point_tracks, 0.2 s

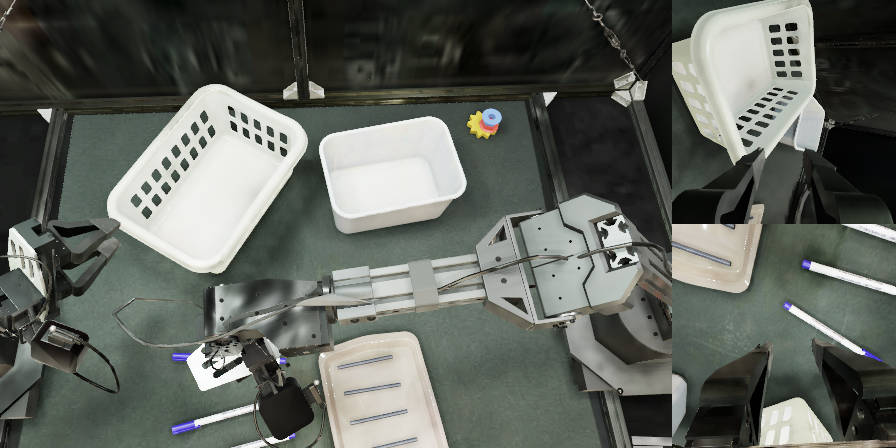R -88 163 693, 8 38 92, -86 50 -13, 31. L -273 15 640, 63 -36 69, 36 -65 -67, 29. Camera 796, 1 -40 -92
0: (247.6, 330.1, 0.583)
1: (285.9, 338.0, 0.696)
2: (251.9, 358.6, 0.690)
10: (6.5, 279.1, 0.558)
11: (112.9, 223.5, 0.624)
12: (109.9, 248.8, 0.656)

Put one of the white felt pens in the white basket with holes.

0: (250.5, 330.1, 0.576)
1: (283.0, 333.2, 0.693)
2: (259.8, 365.5, 0.679)
10: (7.9, 280.2, 0.559)
11: (113.5, 224.7, 0.626)
12: (110.4, 249.3, 0.658)
